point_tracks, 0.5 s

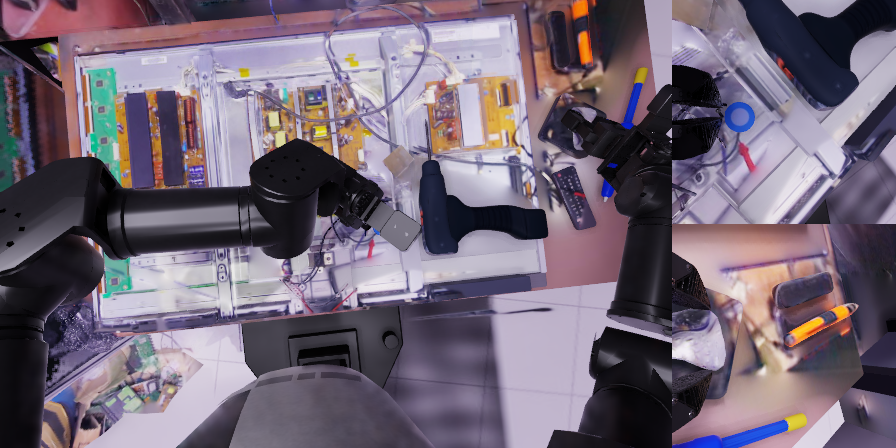R 568 -249 777, 15 -63 76, 97 24 1, 60. L 81 -14 702, 34 18 92, -59 81 6, 8. Camera 760, 2 -3 -100
0: (607.3, 138.9, 0.686)
1: (566.5, 111.5, 0.776)
2: (599.9, 120.1, 0.777)
10: (358.8, 203.4, 0.591)
11: (370.9, 222.6, 0.703)
12: (378.8, 211.9, 0.701)

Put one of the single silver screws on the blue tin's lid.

0: (606.2, 139.7, 0.688)
1: (562.0, 111.7, 0.778)
2: (601.8, 122.0, 0.780)
10: (358.8, 204.4, 0.594)
11: (372.2, 222.3, 0.705)
12: (377.8, 214.5, 0.704)
